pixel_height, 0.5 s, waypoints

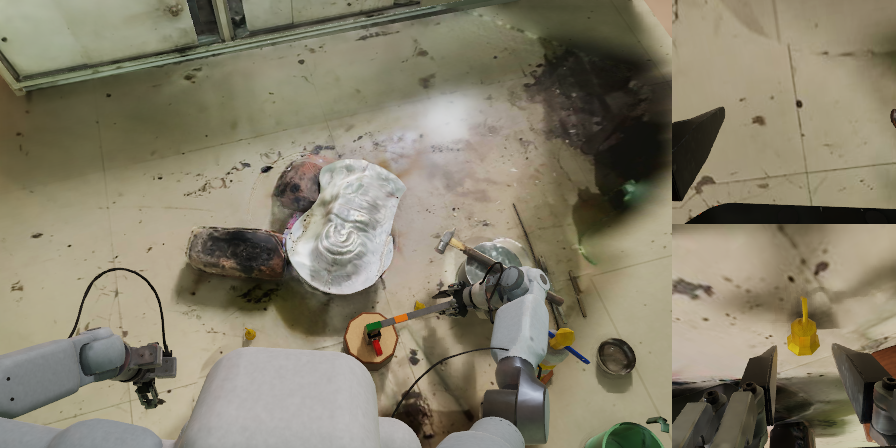R 288 1423 475, -57 81 13, -26 -3 -97, 38. L -387 1342 255, 17 98 3, 12 1 -99, 101. Camera 1476, 1 89 45, 100 -2 0

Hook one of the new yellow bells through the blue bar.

R422307019499500500498 L166380135500500500499
